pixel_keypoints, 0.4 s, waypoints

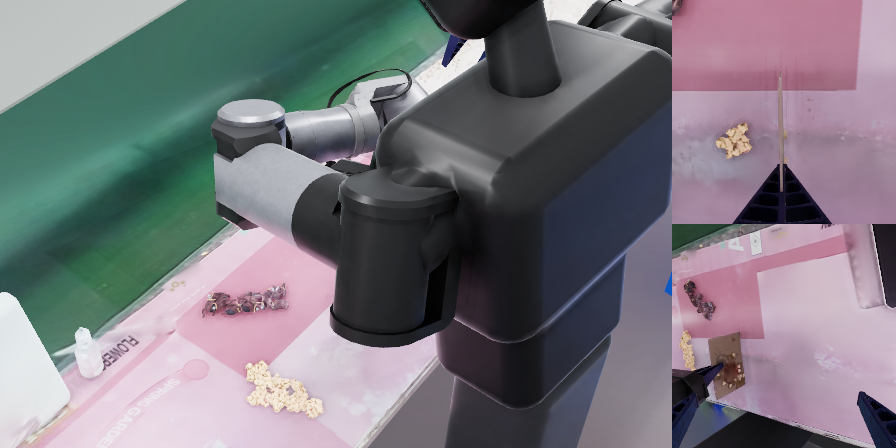R 201 -255 1540, -54 75 38, 57 0 82, 103. L 65 50 1478, -18 66 73, 61 -51 61, 1. Camera 1162, 0 -71 -71

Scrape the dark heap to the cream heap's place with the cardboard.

R670169500605255499643270501 L559475504544549503538556505
